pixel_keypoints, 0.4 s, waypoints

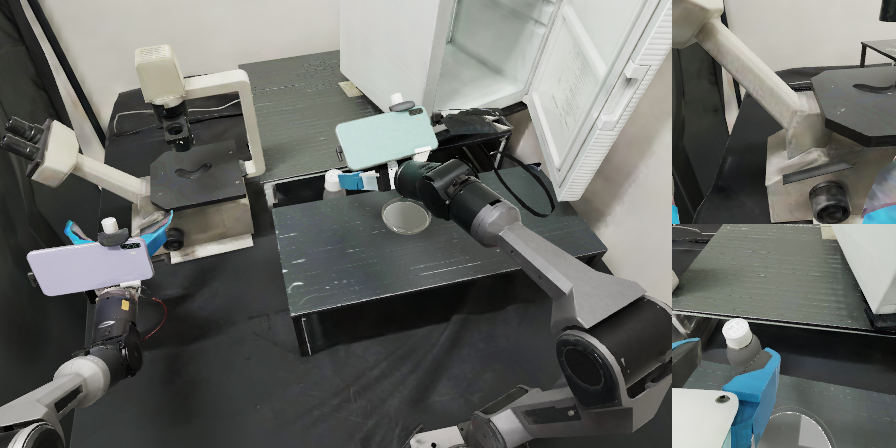R 51 -91 831, -28 -19 94, 94 -26 23, 62. L -395 -16 807, -25 -68 69, 97 -15 20, 136. Camera 776, -1 -66 -75

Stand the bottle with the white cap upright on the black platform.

R534438533493437528528422527 L285558500
